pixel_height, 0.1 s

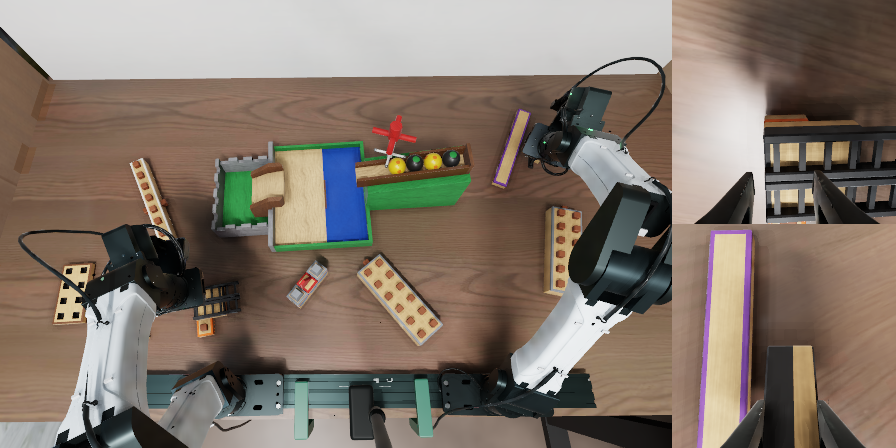R 450 739 454, 21 83 52, 91 3 -41, 23. L -298 728 126, -3 99 16, 98 0 19, 29. Camera 806, -2 94 34, 100 2 0

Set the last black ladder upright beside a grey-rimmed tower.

R534145098494498511487 L190292078500500500499
